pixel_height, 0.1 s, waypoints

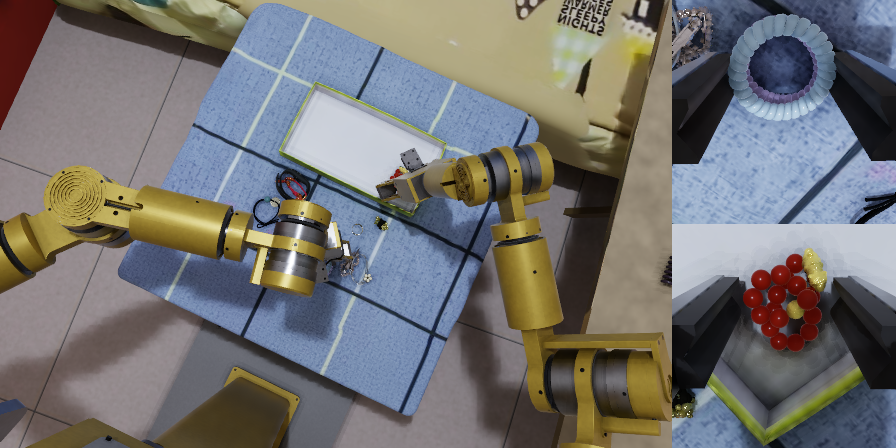R 127 1035 237, -12 97 22, 91 1 42, 49. L -31 1031 79, 1 100 -8, -98 0 -20, 50. Camera 1057, 0 99 15, 100 0 0

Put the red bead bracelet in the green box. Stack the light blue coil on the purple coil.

R401180022500499499501 L317262024499500500483
